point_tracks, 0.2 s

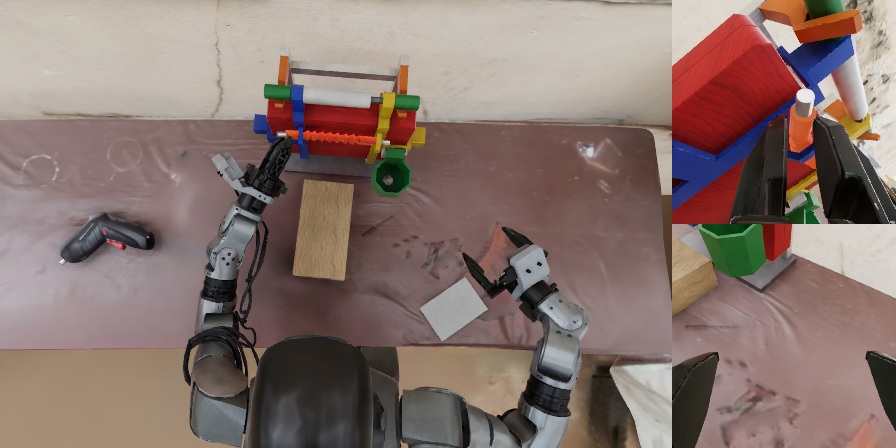R 271 37 695, -46 -67 59, 85 -52 8, 81. L -85 -141 663, 50 -86 -9, 44 34 -83, 14. Camera 860, 2 -17 -98
0: (538.7, 296.9, 0.624)
1: (464.1, 259.7, 0.691)
2: (510.3, 230.3, 0.699)
10: (252.3, 202.4, 0.673)
11: (289.5, 143.3, 0.648)
12: (282.8, 139.9, 0.677)

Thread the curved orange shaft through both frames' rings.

0: (538.5, 296.9, 0.624)
1: (463.7, 259.9, 0.691)
2: (510.4, 230.2, 0.699)
10: (255.8, 202.7, 0.680)
11: (291.4, 143.6, 0.660)
12: (287.6, 141.6, 0.677)
